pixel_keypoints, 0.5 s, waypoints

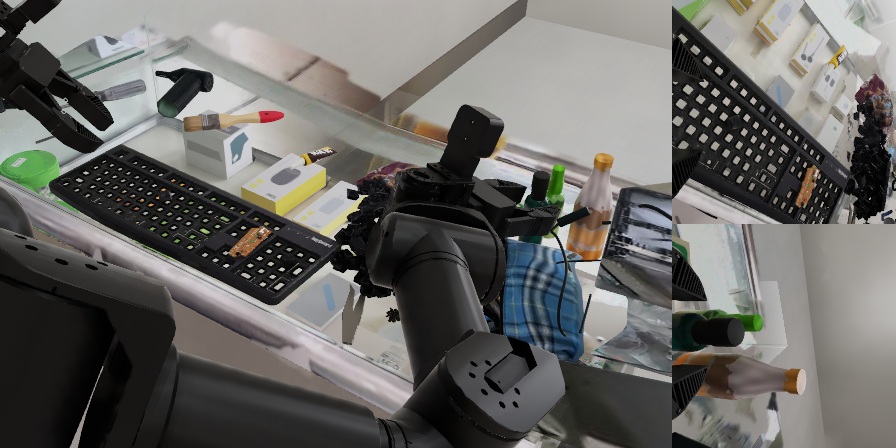R 257 -24 1032, 76 -6 65, 59 48 -65, 51. L -329 -124 1107, 66 61 44, 0 59 -81, 54. Camera 667, 0 -81 -59

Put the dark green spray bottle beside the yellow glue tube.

R639479499689465487705480514 L194278500259388498272346502
